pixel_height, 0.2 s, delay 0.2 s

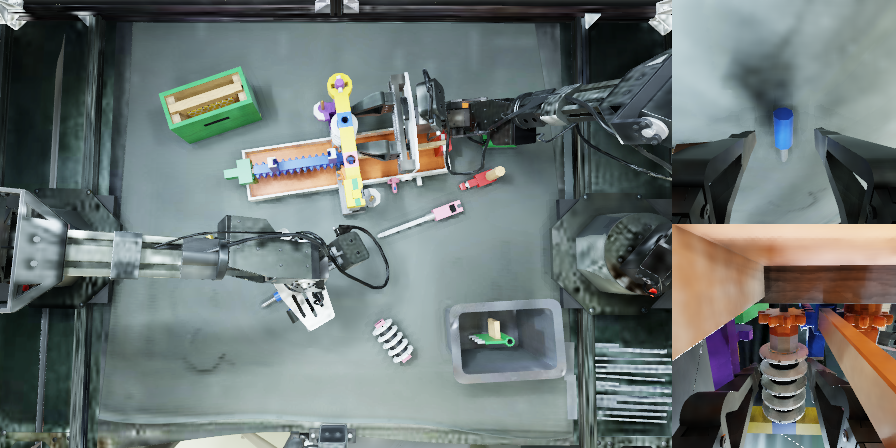R 10 625 190, -99 -2 -11, 11 0 -99, 40. L -86 690 -62, -17 96 -22, 50 -10 -86, 46. Camera 717, 0 100 7, 100 0 0

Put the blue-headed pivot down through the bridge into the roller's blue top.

R345133090500500499460 L286291019500500500501
